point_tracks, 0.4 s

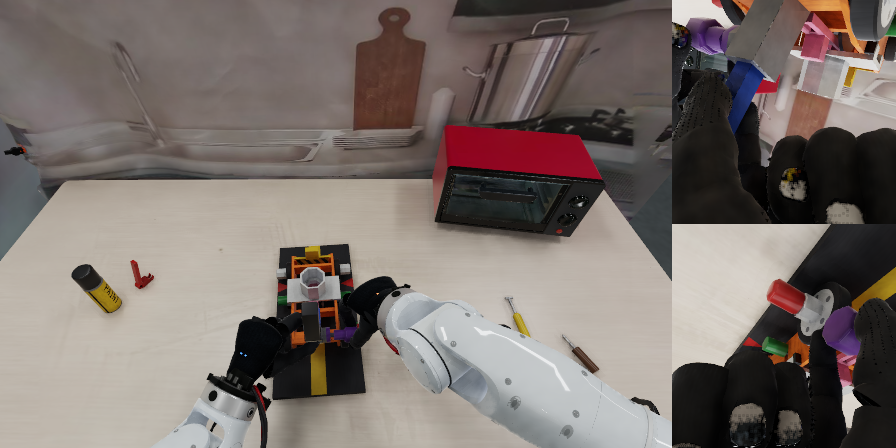R 29 195 647, -47 76 44, 7 53 -84, 20, tips -2 -137 192, 3 -170 186, -4 -127 90, 6 -125 86, 10 -127 69. L -32 182 601, 85 11 51, -9 -93 35, 10, tips -15 149 186, -14 161 176, -11 134 94, -1 132 79, 10 126 67. Camera 699, -2 -68 -73
0: (387.6, 286.4, 0.594)
1: (350.8, 323.7, 0.664)
2: (353.2, 341.3, 0.630)
3: (-0.002, -0.137, 0.192)
4: (0.003, -0.170, 0.186)
5: (-0.004, -0.127, 0.090)
6: (0.006, -0.125, 0.086)
7: (0.010, -0.127, 0.069)
10: (246.1, 336.8, 0.539)
11: (316.1, 324.1, 0.606)
12: (317.3, 342.7, 0.595)
13: (-0.015, 0.149, 0.186)
14: (-0.014, 0.161, 0.176)
15: (-0.011, 0.134, 0.094)
16: (-0.001, 0.132, 0.079)
17: (0.010, 0.126, 0.067)

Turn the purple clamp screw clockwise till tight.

0: (387.4, 294.8, 0.575)
1: (351.3, 327.2, 0.653)
2: (352.5, 337.2, 0.638)
3: (-0.003, -0.136, 0.192)
10: (246.2, 336.8, 0.539)
11: (316.4, 327.1, 0.604)
12: (317.2, 339.6, 0.597)
13: (-0.015, 0.150, 0.186)
